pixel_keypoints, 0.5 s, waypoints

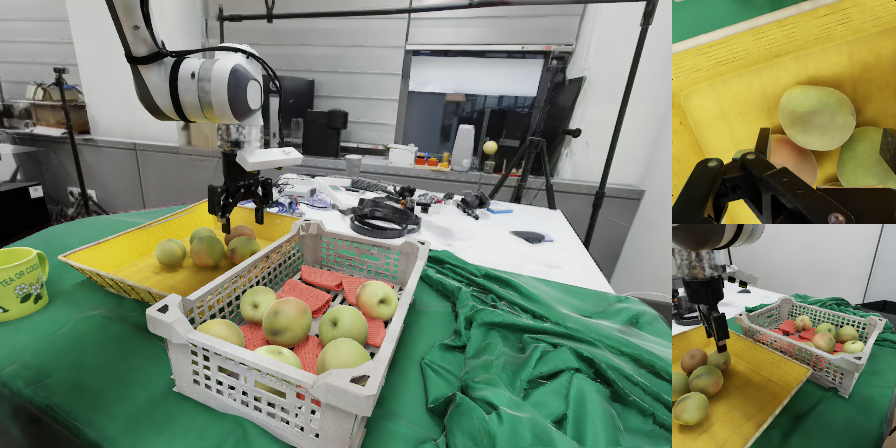R -199 9 705, -6 94 34, -61 23 -76, 82. Camera 357, 5 -94 -34

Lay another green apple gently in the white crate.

R406425504428498506387517501
